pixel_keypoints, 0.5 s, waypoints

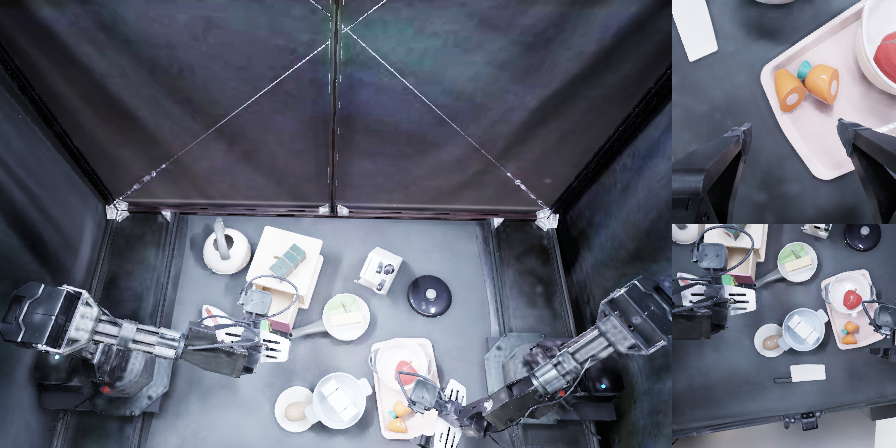R 179 428 1090, -51 37 78, 38 -72 59, 67. L -165 248 1112, 5 1 100, -99 -16 5, 38. Camera 1242, 2 -45 -89

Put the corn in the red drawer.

R622791500577826500588769500 L422608518428623510437626510
